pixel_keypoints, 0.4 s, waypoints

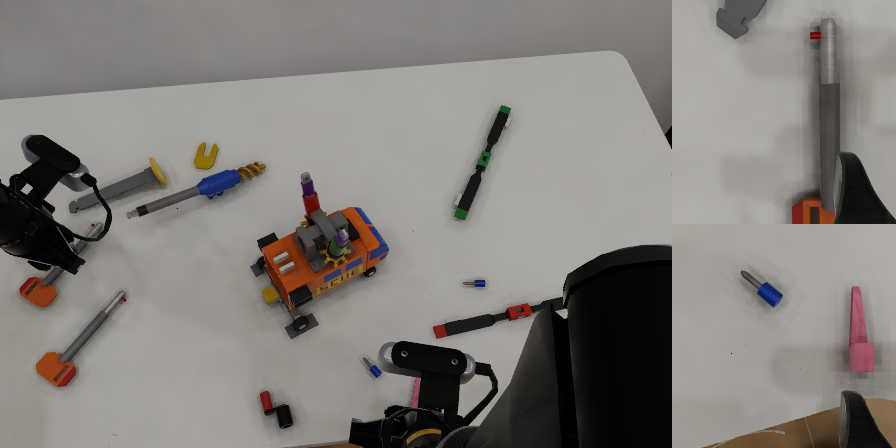R 89 215 643, 5 10 99, 99 15 -6, 27. L -345 30 744, 2 30 95, 84 51 -18, 25. Camera 718, 0 -51 -86

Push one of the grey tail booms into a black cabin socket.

R594845500562793500602803500 L145496509223553503194527509
